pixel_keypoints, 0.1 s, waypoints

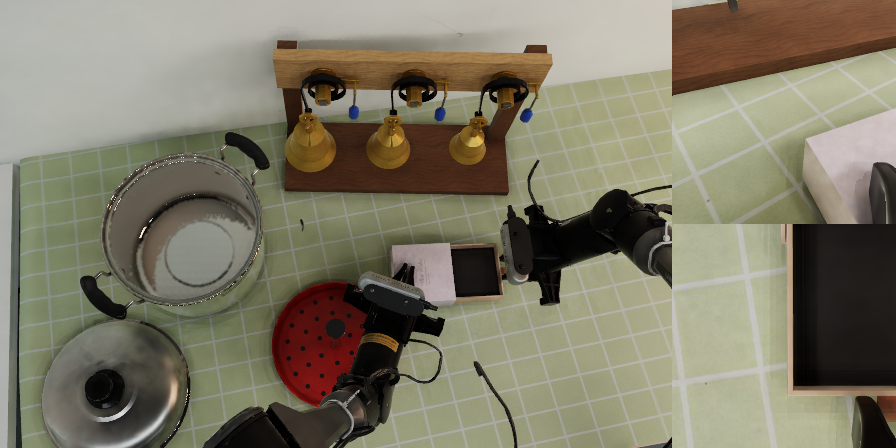R 262 65 993, -42 32 85, -6 -94 33, 20. L 104 74 973, 32 -66 68, 93 34 -11, 3. Camera 987, 0 -34 -94

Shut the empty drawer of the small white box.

R696533502644586502641553501 L548670503578582504560573505
